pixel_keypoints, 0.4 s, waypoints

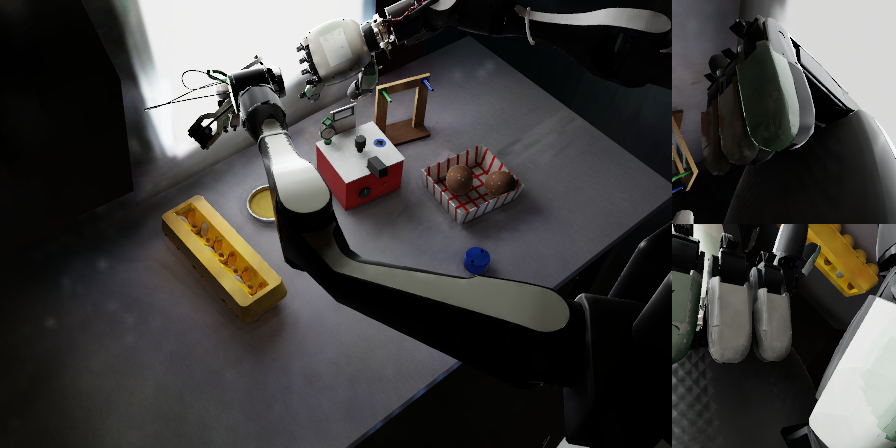R -4 -228 1132, -8 71 70, 96 -13 24, 51, tips 35 109 80, 40 32 85, 23 72 13, 39 70 2, 56 70 -11. L -134 -144 1161, 43 59 68, -35 -58 73, 89, tips 18 -132 78, 18 -16 83, 15 -74 14, 32 -74 2, 48 -75 -9. Camera 959, 0 -63 -78

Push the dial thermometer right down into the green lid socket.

R506203493477300492521296495t500501500i500499500 L389308500418358502434404498t500501500i500499500
